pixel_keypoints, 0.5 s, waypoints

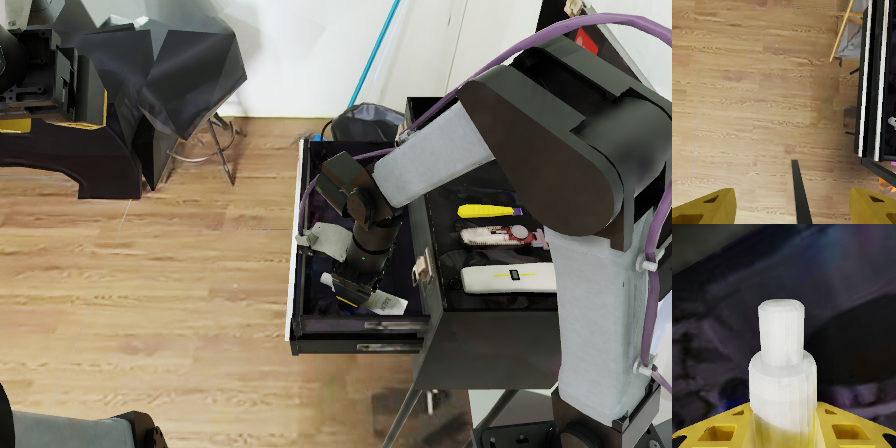R 28 101 705, -17 62 76, 41 -66 63, 23. L -260 -98 407, -4 21 98, 100 -7 5, 52. Camera 563, 0 -62 -78

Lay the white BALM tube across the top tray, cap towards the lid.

R522447371495537400514516393 L127218500263337500179344500
